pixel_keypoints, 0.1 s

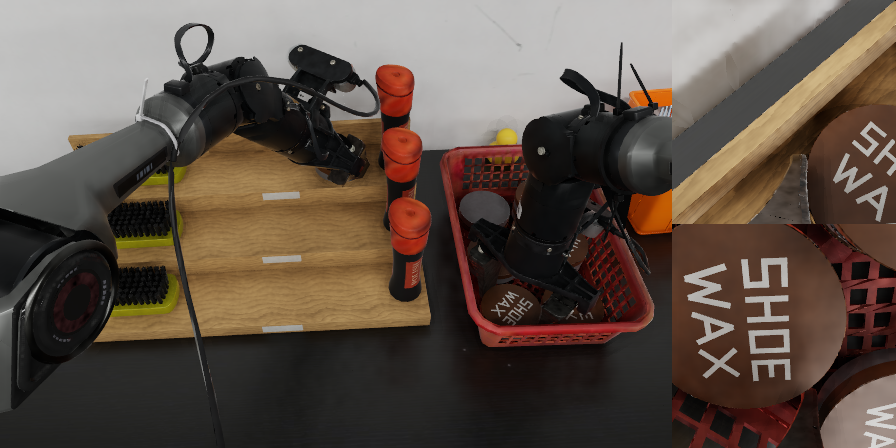R 202 91 639, -1 72 69, 68 52 -52, 66. L 2 -85 700, 46 15 88, 75 47 -47, 65. Camera 569, -4 -66 -75

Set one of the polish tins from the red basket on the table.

R707507500650591497708651504 L448354502523417504477379499
